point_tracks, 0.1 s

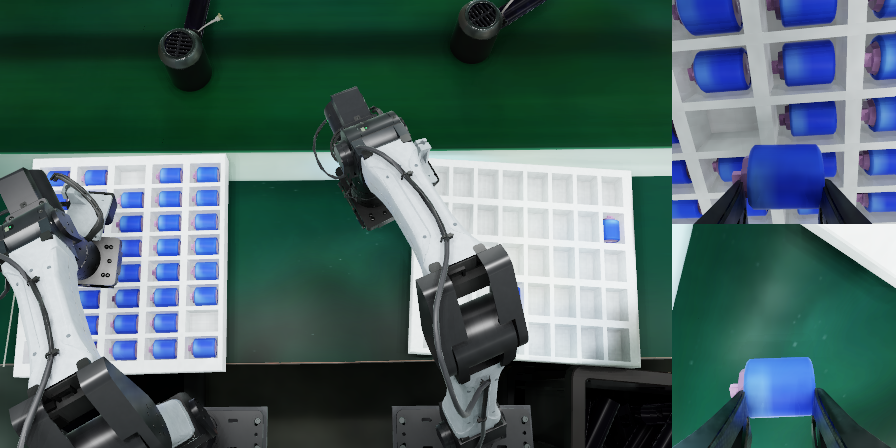R 51 -23 1020, 2 30 95, 46 84 -28, 33. L -348 65 972, -4 20 98, 100 6 3, 36. Camera 1060, 0 -26 -97
0: (371.6, 180.5, 0.906)
1: (361.0, 194.8, 1.027)
2: (377.3, 223.5, 1.013)
10: (70.6, 255.7, 0.855)
11: (118.4, 269.6, 0.973)
12: (79.6, 267.4, 0.972)

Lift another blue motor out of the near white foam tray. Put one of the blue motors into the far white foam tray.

0: (360.3, 180.1, 0.913)
1: (350.9, 194.3, 1.034)
2: (364.3, 217.1, 1.024)
10: (48.4, 254.3, 0.855)
11: (94.1, 266.3, 0.974)
12: (63.2, 265.9, 0.971)
